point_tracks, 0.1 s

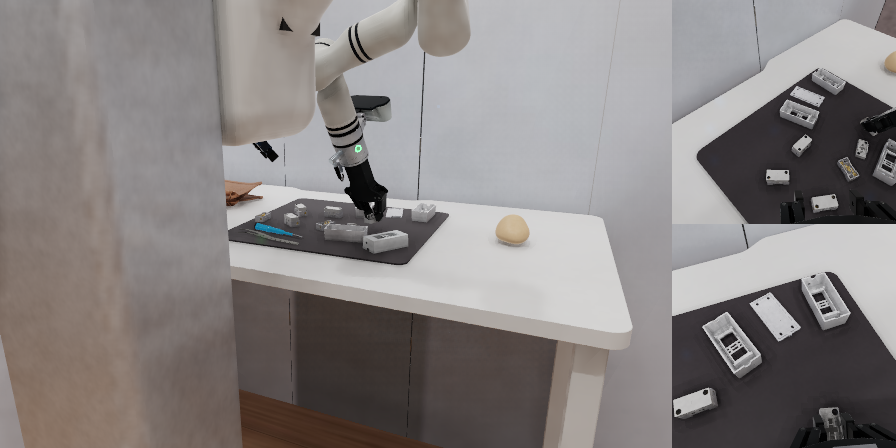R 75 -21 979, 31 75 58, 76 18 -63, 20. L -140 -147 1008, 59 68 43, 36 26 -90, 48. Camera 295, 0 -96 -28
0: (356.3, 164.1, 0.909)
1: (365.5, 211.8, 0.991)
2: (381.6, 215.1, 0.966)
10: (227.8, 107.2, 0.956)
11: (272.0, 154.9, 0.978)
12: (264.1, 150.7, 1.039)

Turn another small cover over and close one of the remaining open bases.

0: (358.2, 158.0, 0.907)
1: (366.3, 207.9, 0.985)
2: (377.6, 210.8, 0.968)
10: (227.5, 105.8, 0.956)
11: (273.3, 152.0, 0.973)
12: (265.3, 149.3, 1.036)
